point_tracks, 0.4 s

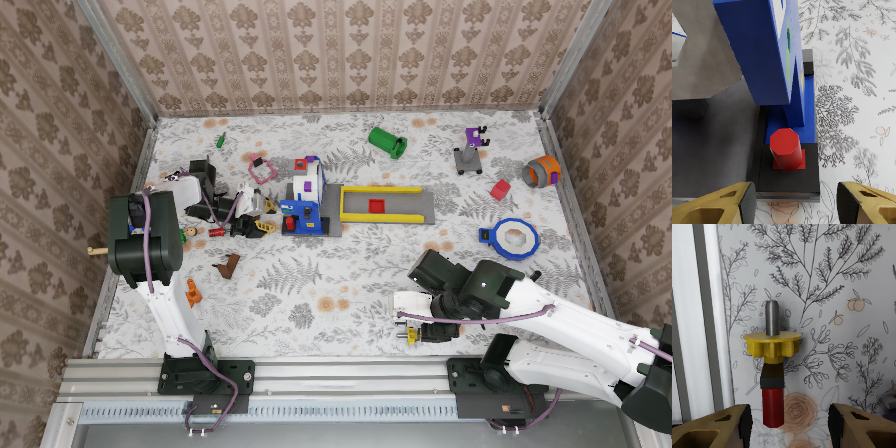R 180 197 859, -21 43 88, 4 -89 45, 36. L -157 -11 1022, 88 18 44, 0 92 -39, 38. Camera 948, -3 -49 -87
0: (452.2, 305.8, 0.754)
1: (426.2, 335.6, 0.846)
2: (424.6, 308.1, 0.871)
10: (220.9, 209.6, 0.969)
11: (270.2, 230.5, 1.010)
12: (271.5, 208.4, 1.033)

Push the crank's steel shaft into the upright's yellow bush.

0: (454.4, 308.4, 0.755)
1: (430.8, 340.5, 0.845)
2: (428.7, 312.8, 0.872)
10: (220.9, 209.5, 0.969)
11: (270.2, 230.5, 1.010)
12: (271.5, 208.3, 1.033)
